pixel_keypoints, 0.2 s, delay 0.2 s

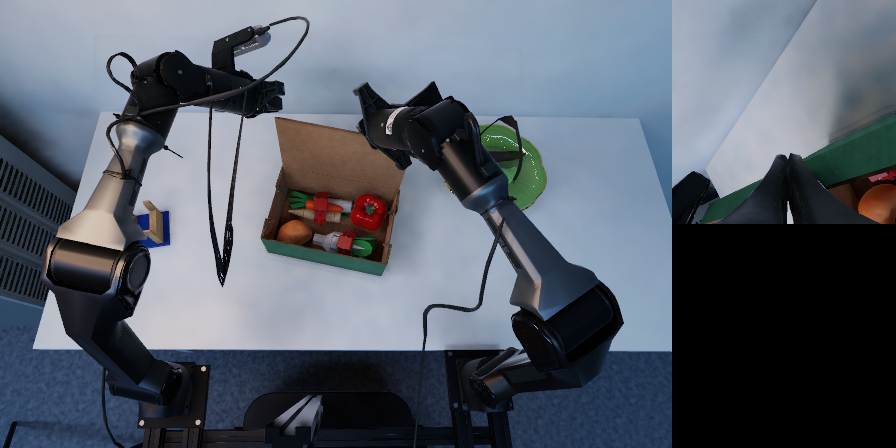R 50 -166 678, -34 -25 91, 52 75 40, 0. L -109 -217 720, 53 -10 84, -84 4 54, 0. Camera 863, 2 -36 -93

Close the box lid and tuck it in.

R562375528528366527533380526 L389302498436322498444319498
